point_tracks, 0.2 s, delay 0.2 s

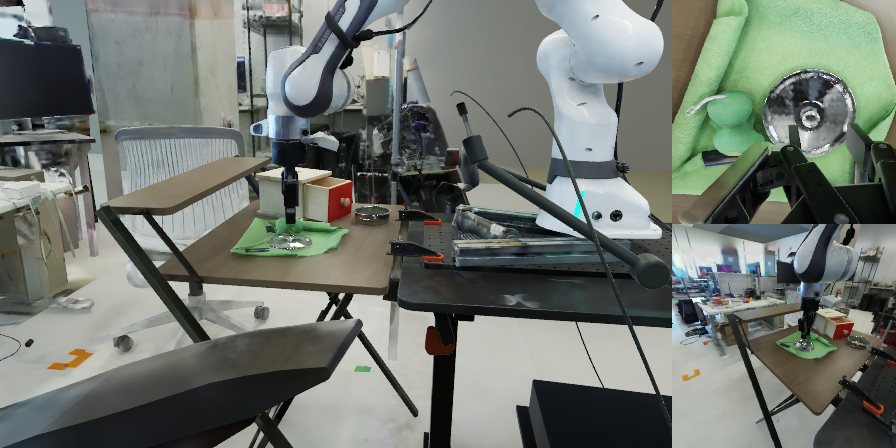R -99 -17 1135, 0 97 26, 11 26 -96, 43. Camera 355, 0 -96 -27
0: (289.3, 161.1, 1.103)
1: (290.1, 212.8, 1.165)
2: (290.8, 219.9, 1.104)

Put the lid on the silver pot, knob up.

0: (288.1, 175.5, 1.114)
1: (289.0, 225.6, 1.177)
2: (289.7, 233.7, 1.116)
